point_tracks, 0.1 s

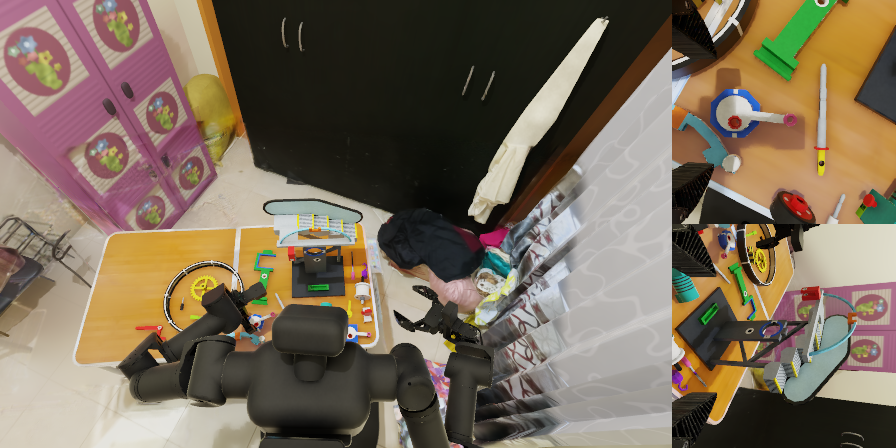R 219 251 1250, -74 -40 54, 65 -65 40, 105. L -339 364 1431, 11 45 89, 52 74 -44, 96. Camera 1521, 2 -52 -85
0: (431.8, 317.0, 1.185)
1: (389.8, 311.7, 1.225)
2: (411.1, 284.7, 1.275)
10: (237.9, 310.5, 1.324)
11: (254.8, 330.9, 1.406)
12: (242.5, 305.5, 1.456)

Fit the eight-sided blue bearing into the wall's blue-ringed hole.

0: (431.7, 317.2, 1.186)
1: (389.7, 311.9, 1.225)
2: (411.0, 285.0, 1.276)
10: (238.7, 310.3, 1.328)
11: (254.9, 331.1, 1.408)
12: (242.7, 305.7, 1.459)
